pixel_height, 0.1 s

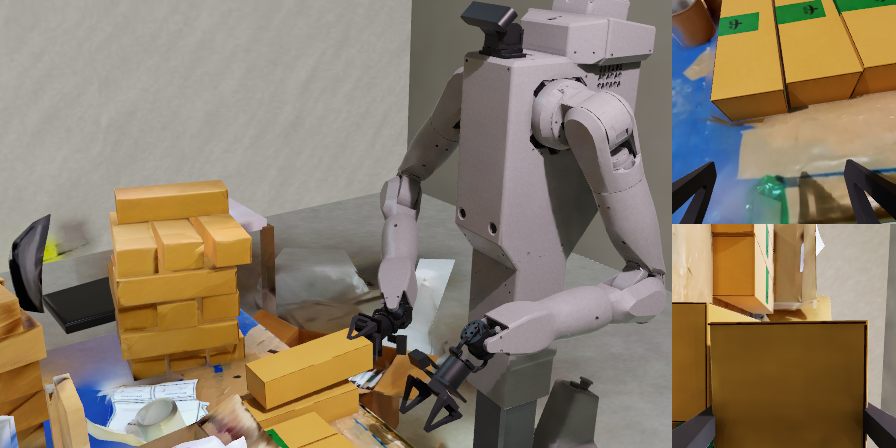R 35 933 1683, -57 5 -82, -3 -100 -4, 64. L 165 934 1405, -66 63 -42, -44 13 89, 89. Base. Head -8 46. Camera 1060, 0 34 94, 100 0 0

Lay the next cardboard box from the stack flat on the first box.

R351352122500500500460 L417417126 B500500500
